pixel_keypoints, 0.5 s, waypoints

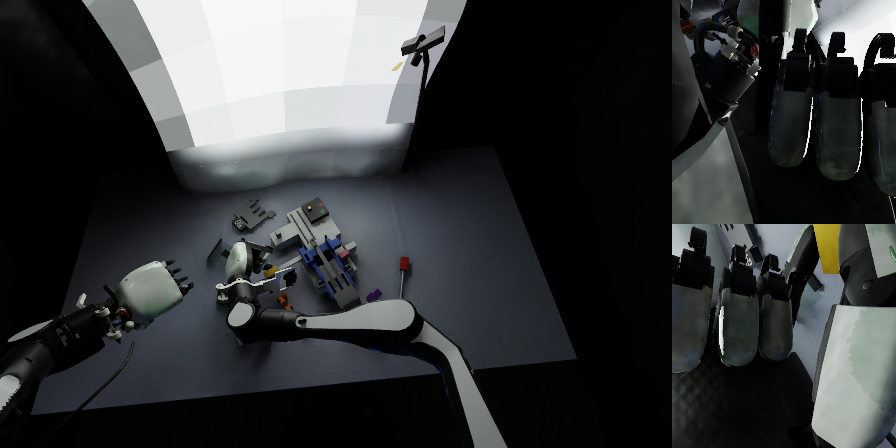R -160 122 937, 0 48 88, 54 74 -40, 16, tips 51 94 64, 57 55 70, 21 75 0, 32 74 -16, 44 72 -32. L -351 159 769, 16 53 83, 71 -65 28, 51, tips 36 -112 69, 39 -38 77, 15 -76 5, 30 -74 -7, 46 -73 -20. Camera 953, 0 -45 -89

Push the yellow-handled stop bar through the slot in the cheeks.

R429541497433564495439578498t500500500i500500500 L295579500346596501315635499t500501500i500500500
